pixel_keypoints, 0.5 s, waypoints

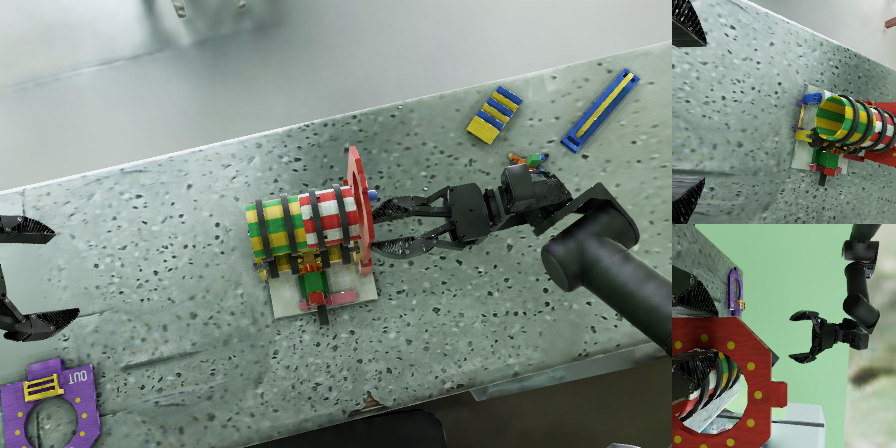R 58 13 892, -98 18 -6, -19 -95 26, 31. L -352 67 827, 52 3 85, 41 87 -28, 105. Camera 1018, 0 -31 -95

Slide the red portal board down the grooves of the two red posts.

R620492508541526512538505503 L147581500250642499223512501
